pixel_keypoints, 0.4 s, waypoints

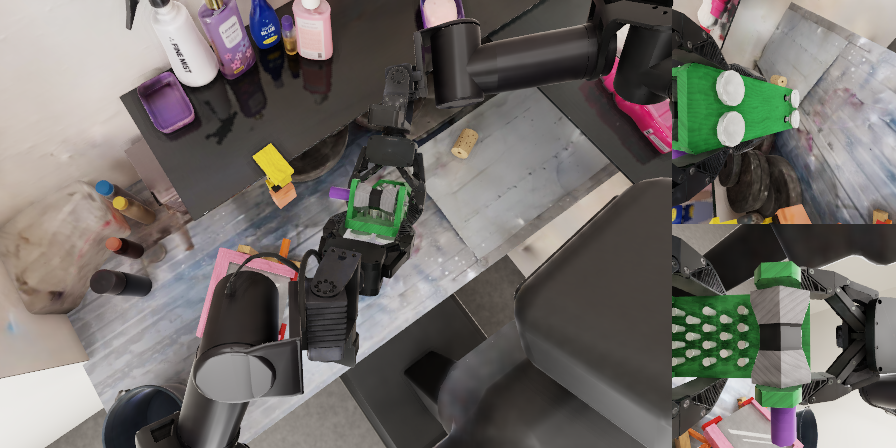R 80 8 689, -12 98 18, -95 -17 28, 84. L 67 -7 633, 32 -47 82, -95 -17 27, 84. Camera 950, 0 -22 -98

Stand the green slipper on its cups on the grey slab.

R555406501563511509528502493 L521552501506484505578503497
